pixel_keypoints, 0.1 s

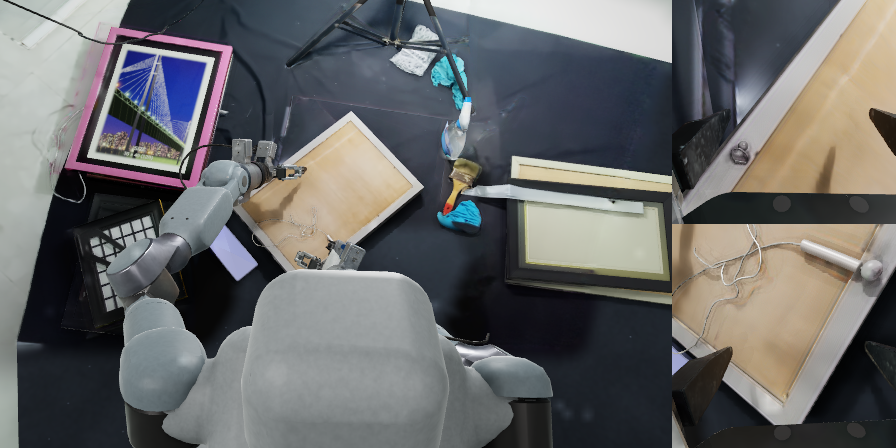R -53 97 1479, -28 -15 95, 85 41 32, 101. L -125 -152 1554, 43 -19 88, 90 8 -42, 101. Camera 1490, 1 -29 -96

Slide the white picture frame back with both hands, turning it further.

R499572485465541486505568486 L427416485470410486432408486
